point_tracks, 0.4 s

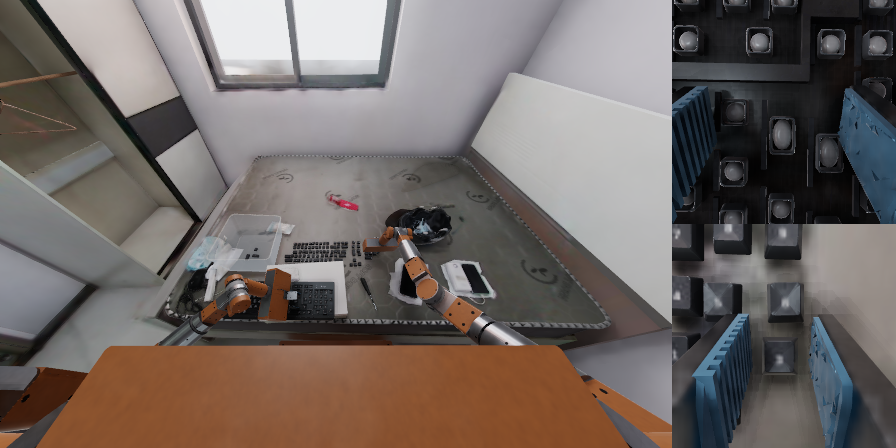R 214 150 1031, -2 40 92, 100 -2 3, 24. L -157 300 738, 43 48 77, 1 84 -54, 50. Base. Camera 877, 0 -69 -73
0: (380.2, 244.8, 0.922)
1: (371.0, 251.4, 1.031)
2: (378.9, 251.3, 1.032)
10: (275.4, 294.4, 0.646)
11: (295.0, 310.0, 0.719)
12: (296.8, 291.2, 0.756)
base: (0.000, 0.000, 0.000)

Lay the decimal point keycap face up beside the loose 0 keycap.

0: (380.9, 244.4, 0.919)
1: (372.0, 251.1, 1.028)
2: (379.4, 251.0, 1.030)
10: (275.4, 294.3, 0.646)
11: (295.0, 310.1, 0.719)
12: (296.8, 291.1, 0.756)
